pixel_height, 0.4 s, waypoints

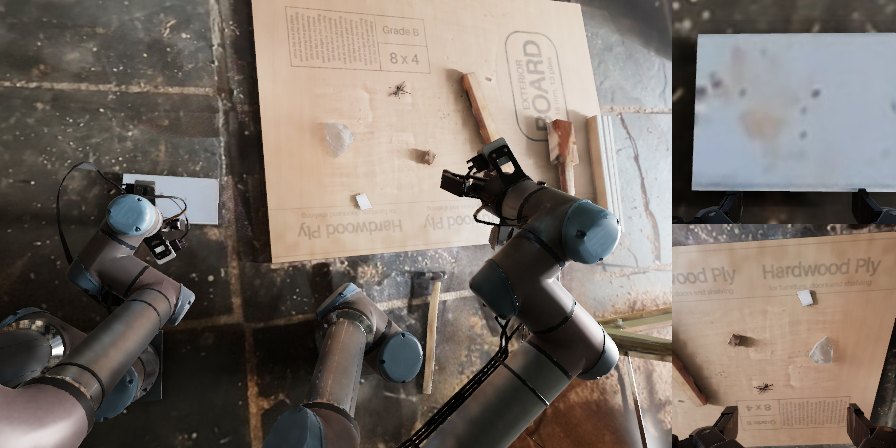R 459 674 215, 0 87 50, -100 1 -4, 88. L -154 1116 150, 0 100 6, 100 0 0, 88. Camera 1122, 28 95 15, 96 -28 0

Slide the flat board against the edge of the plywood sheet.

L155213006500500500500
